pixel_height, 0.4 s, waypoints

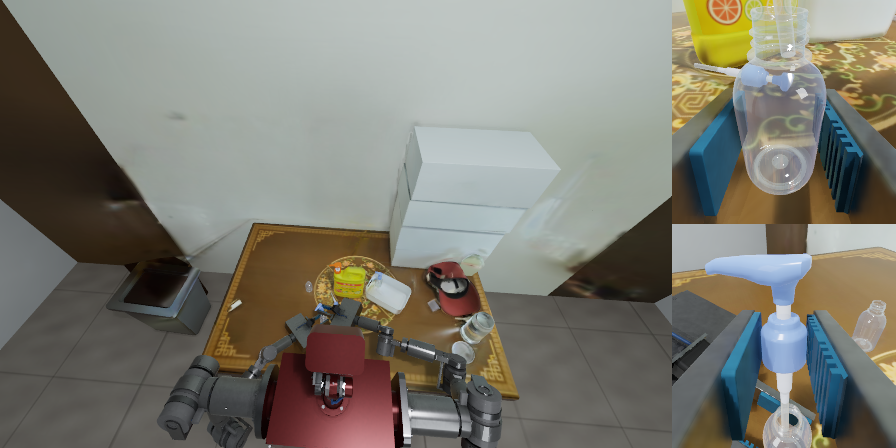R -47 1108 515, -86 30 41, 44 1 90, 21. L -44 1206 515, 75 24 61, 63 0 -78, 32. Camera 1245, 1 73 68, 100 -1 0

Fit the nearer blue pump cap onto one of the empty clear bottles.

R323310128500500500494 L323318039500500501494
